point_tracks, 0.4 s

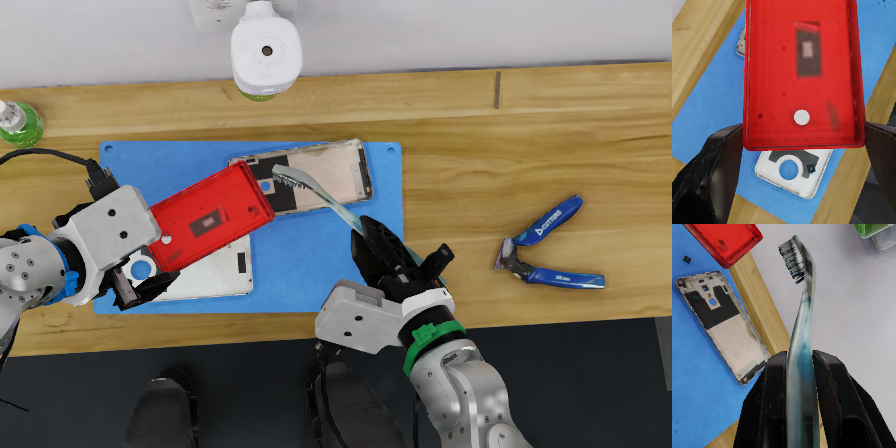R 25 8 719, -46 -73 51, 41 -68 -60, 14. L -171 18 743, 50 -16 85, 50 86 -13, 65. Camera 864, 6 -17 -98
0: (433.6, 339.5, 0.657)
1: (356.0, 245.5, 0.729)
2: (372.6, 219.5, 0.709)
10: (48.2, 271.3, 0.641)
11: (174.0, 283.3, 0.737)
12: (131.1, 204.9, 0.749)

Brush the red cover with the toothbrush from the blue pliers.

0: (493.2, 333.6, 0.661)
1: (420.5, 233.8, 0.732)
2: (434.6, 219.3, 0.723)
10: (48.4, 271.3, 0.641)
11: (163.6, 263.9, 0.740)
12: (141.7, 223.7, 0.746)
